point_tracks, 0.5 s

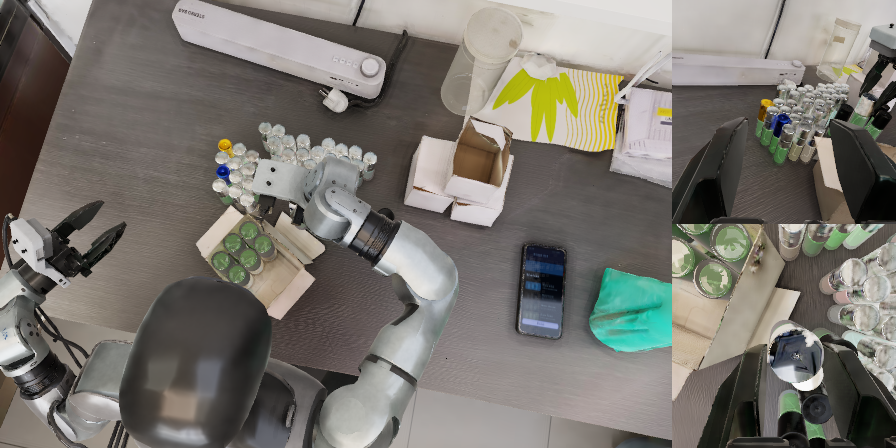R -55 -28 859, -32 15 93, 27 -93 25, 29. L -321 -9 782, 69 -68 27, 72 60 -34, 47. Camera 975, 0 -23 -97
0: (324.2, 190.2, 0.747)
1: (296.0, 220.9, 0.853)
2: (305.2, 191.8, 0.865)
10: (37.8, 277.4, 0.750)
11: (122.6, 232.2, 0.771)
12: (94.7, 203.7, 0.794)

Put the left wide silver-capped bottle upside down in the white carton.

0: (362.0, 188.6, 0.713)
1: (301.3, 202.5, 0.799)
2: (308.8, 184.2, 0.809)
10: (75.0, 237.9, 0.767)
11: (153.3, 204.9, 0.748)
12: (140.7, 174.2, 0.788)
